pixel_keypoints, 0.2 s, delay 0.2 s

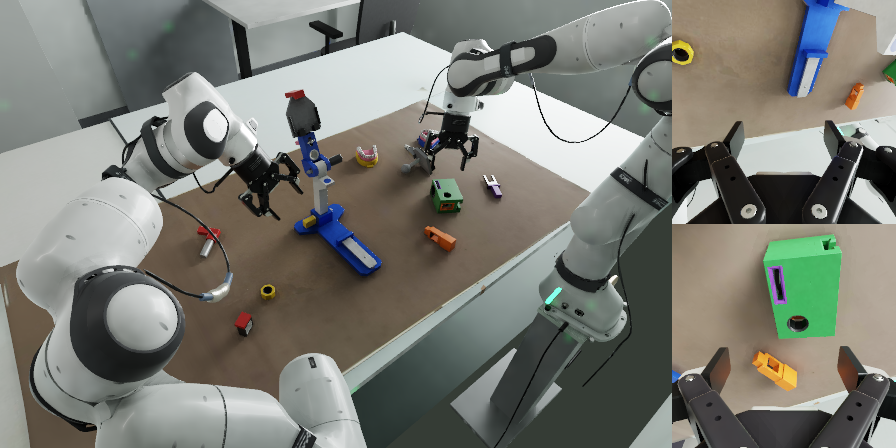R 326 -161 1214, -8 91 42, 100 8 1, 87. L -107 -43 945, 52 62 59, 62 -75 24, 78. Camera 868, 0 -71 -70

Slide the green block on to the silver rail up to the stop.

R619375506595433512633432516 L421418500468447501439498499
